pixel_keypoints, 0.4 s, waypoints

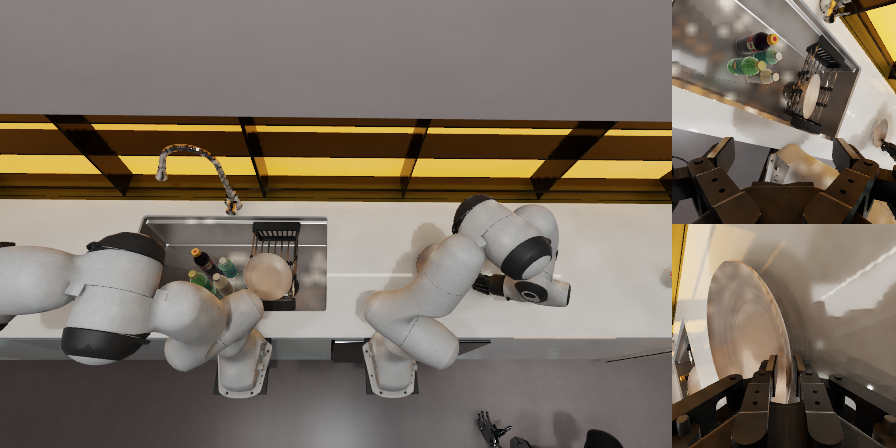R 482 211 1231, -67 -1 74, 55 66 51, 16. L -695 152 873, 54 15 83, 71 -60 -36, 85. Camera 1195, 2 -49 -87

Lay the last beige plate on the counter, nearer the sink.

R666591488629578486634589491 L182584500251569500234600500
